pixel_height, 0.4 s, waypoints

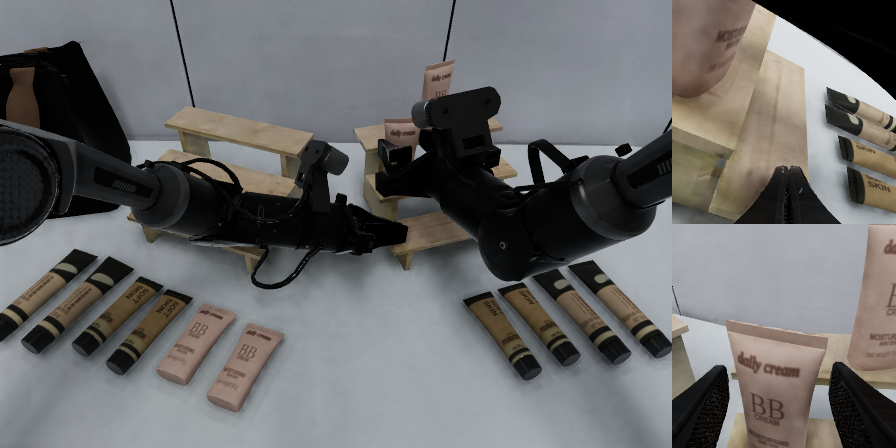R 86 299 466, -40 16 90, 92 0 40, 52. L 78 385 406, 94 28 19, 31 -47 -83, 0. Camera 439, 1 68 74, 100 -1 0

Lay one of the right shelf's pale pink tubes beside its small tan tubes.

R404147134499501498501 L394239043498499503500
